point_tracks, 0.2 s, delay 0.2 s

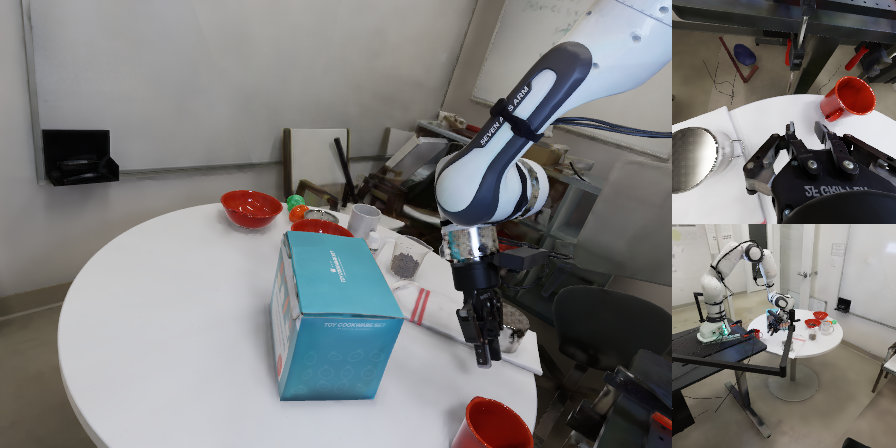R 254 222 671, 14 99 -9, -67 3 -74, 41. Camera 504, 22 -88 -42
0: (476.6, 285.2, 0.681)
1: (495.8, 352.6, 0.693)
2: (481.3, 362.7, 0.648)

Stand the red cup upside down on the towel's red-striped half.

0: (467.9, 295.8, 0.699)
1: (492.3, 369.2, 0.669)
2: (465.2, 369.7, 0.640)
